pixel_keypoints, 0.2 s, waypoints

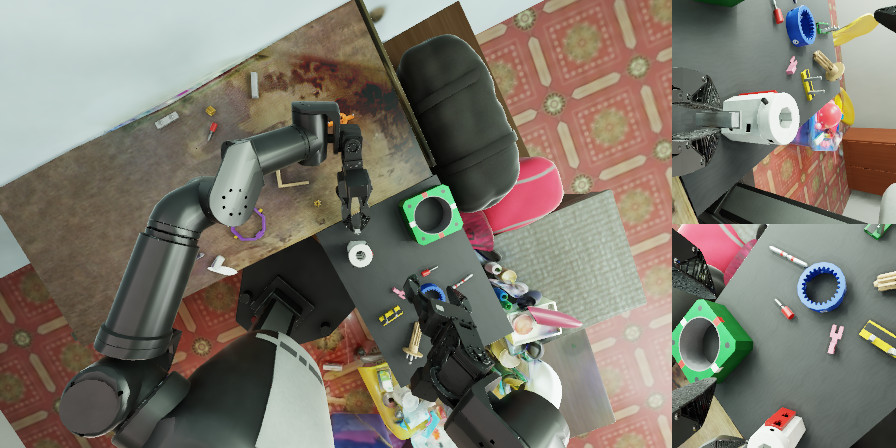R 222 134 651, 13 -36 93, -94 -33 0, 78. L 57 9 774, 10 80 59, -99 11 2, 17. Camera 819, 0 11 -99

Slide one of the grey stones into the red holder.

R594629514602587511565572513 L518448498517505498524504499
